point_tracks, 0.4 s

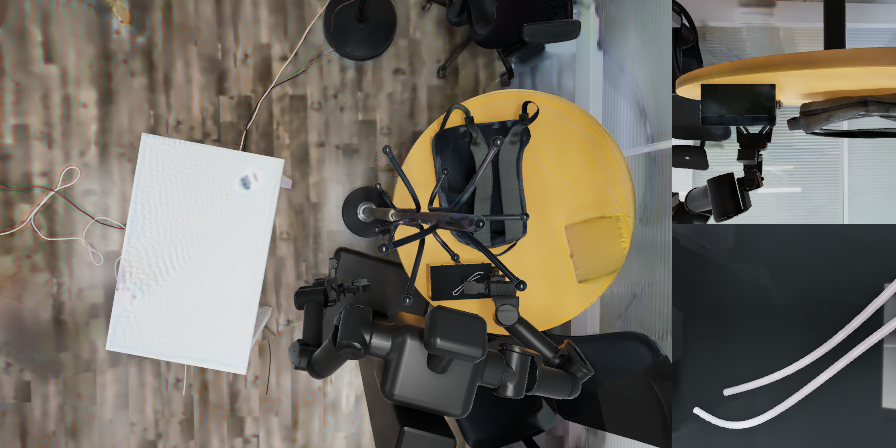R 638 226 1718, 25 -5 97, -5 -100 -4, 76. L 145 238 1702, 99 -15 2, 3 4 -100, 107. Camera 1746, 2 3 -100
0: (498.3, 285.9, 1.602)
1: (495.1, 292.1, 1.720)
2: (494.4, 268.3, 1.716)
10: (342.6, 288.2, 1.699)
11: (374.3, 286.7, 1.639)
12: (370.7, 280.9, 1.765)

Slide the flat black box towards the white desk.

0: (478.9, 284.6, 1.602)
1: (475.7, 290.5, 1.721)
2: (473.4, 266.9, 1.718)
10: (355.0, 291.7, 1.718)
11: (386.8, 290.6, 1.658)
12: (382.4, 284.7, 1.784)
